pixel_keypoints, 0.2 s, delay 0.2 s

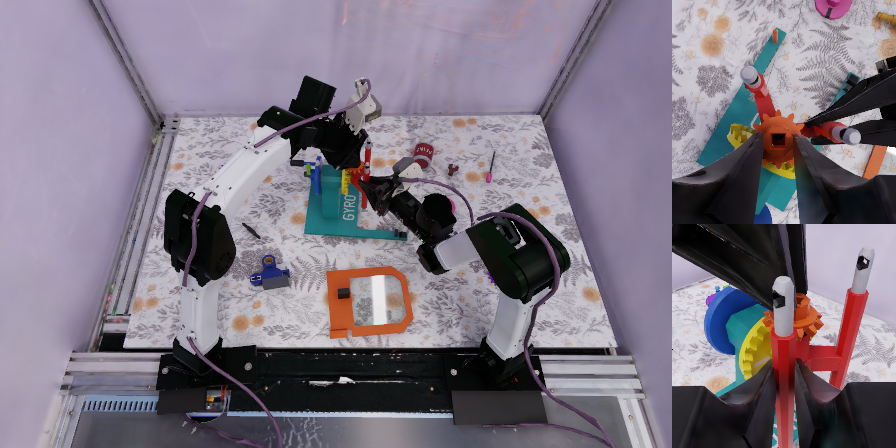R 67 -99 970, -68 -69 24, 72 -60 34, 14. L 43 -149 953, 71 5 71, 44 75 -49, 21. Camera 965, -1 -51 -86

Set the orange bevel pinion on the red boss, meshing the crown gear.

R567489500526439502532431497 L480386496522402501518394490
